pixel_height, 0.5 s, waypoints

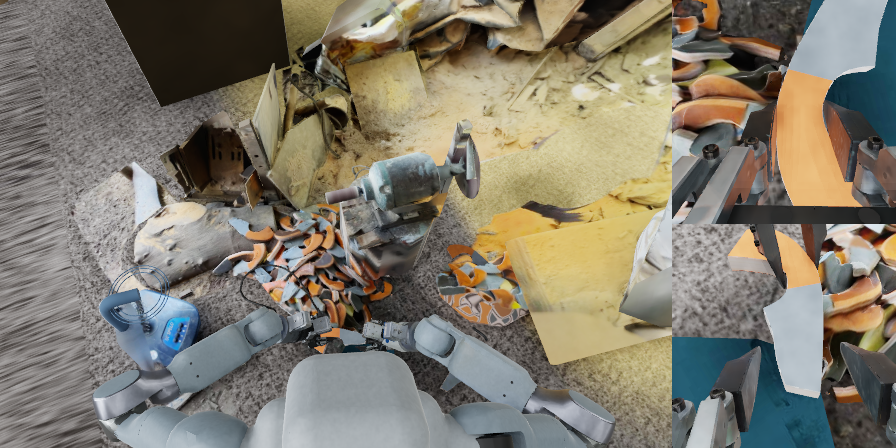R 48 1361 311, -60 78 17, 17 -8 98, 55. L -32 1389 331, 58 80 14, 23 0 -97, 30. Camera 1560, -1 89 45, 100 2 0

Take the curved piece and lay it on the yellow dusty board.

R358338185500500500496 L333334171500500500470
